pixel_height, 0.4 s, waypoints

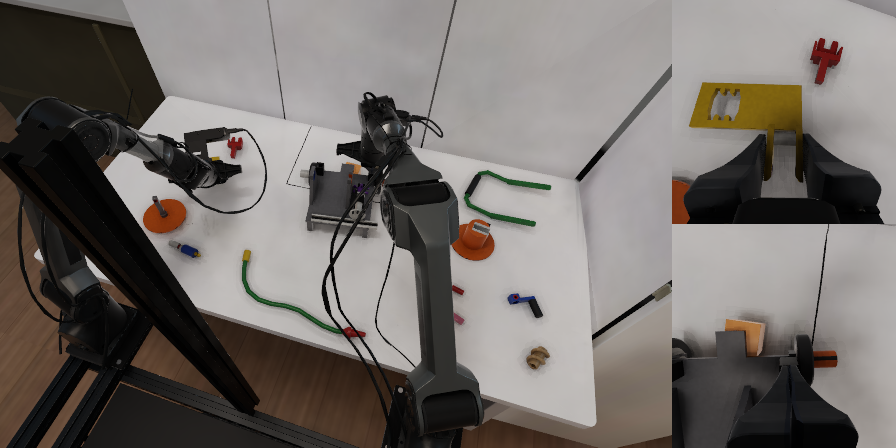R 87 715 663, 5 96 27, 98 0 -17, 0. L -306 753 679, -10 75 65, 98 -2 17, 32. Camera 799, 0 82 57, 100 0 0

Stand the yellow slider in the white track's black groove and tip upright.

R373161115500500500500 L231165072504512470468
